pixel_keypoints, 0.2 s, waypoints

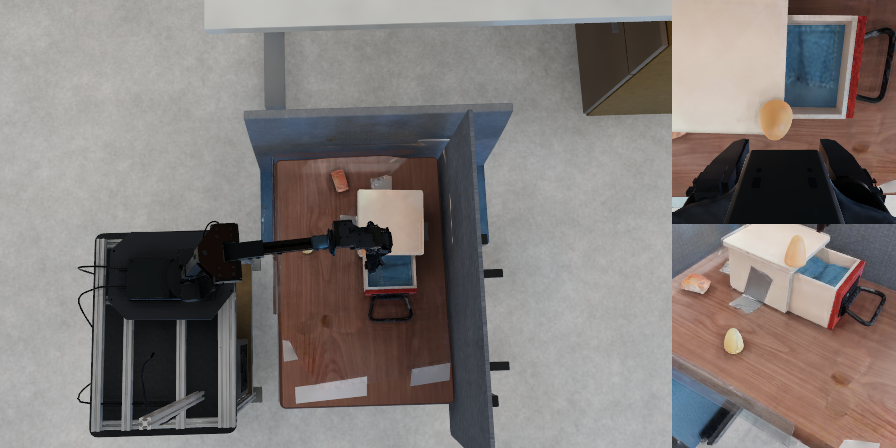R 69 54 1304, 1 17 99, 4 99 -17, 51. Camera 1475, 0 -16 -99

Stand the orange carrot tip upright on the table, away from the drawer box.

R537525501533512501534563501
